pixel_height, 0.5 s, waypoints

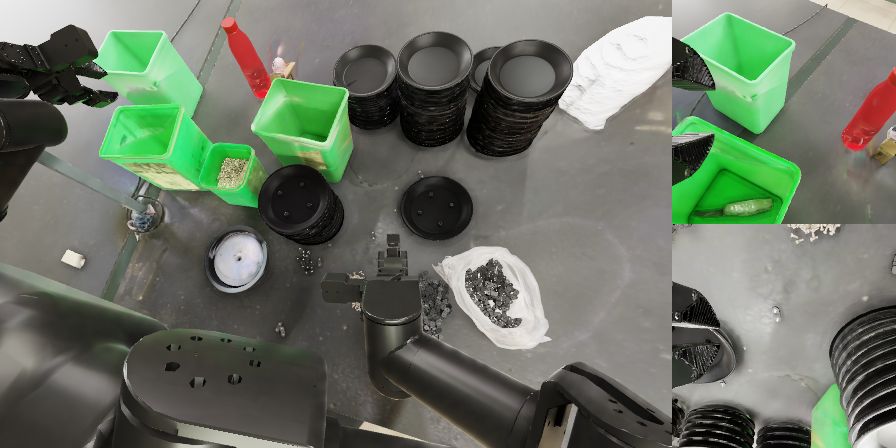R -5 758 221, 3 73 68, 1 -68 73, 12. L -605 519 539, -5 82 57, 30 56 -77, 38. Camera 857, -17 93 33, 98 18 0

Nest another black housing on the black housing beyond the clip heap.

R313233171512433505499 L104085338500500500501
